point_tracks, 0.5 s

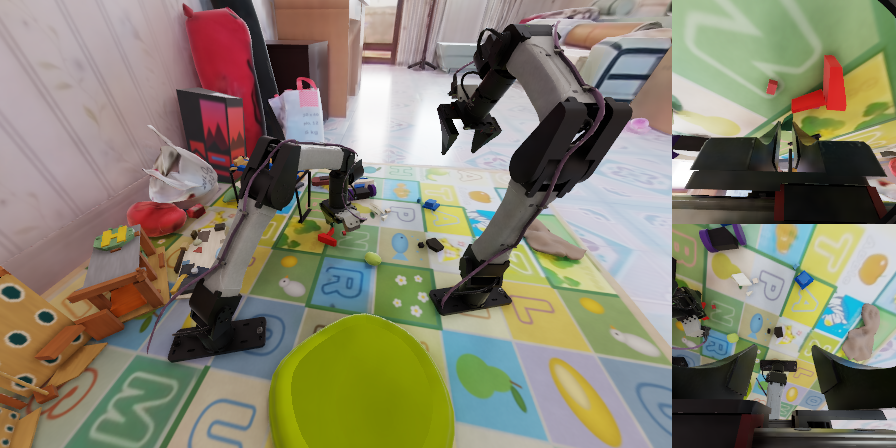R 339 -210 665, -12 41 90, 98 -9 17, 87. L -15 -10 835, -2 79 62, -84 32 -44, 17. Camera 550, 0 -78 -63
0: (488.8, 111.7, 0.556)
1: (441.3, 148.7, 0.656)
2: (475.9, 147.2, 0.673)
10: (332.0, 190.9, 0.761)
11: (327.0, 222.8, 0.827)
12: (336.1, 219.3, 0.844)

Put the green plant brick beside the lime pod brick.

0: (488.9, 111.7, 0.556)
1: (441.3, 148.7, 0.656)
2: (476.0, 147.2, 0.673)
10: (362.8, 196.8, 0.649)
11: (355.1, 232.8, 0.717)
12: (363.8, 229.0, 0.731)
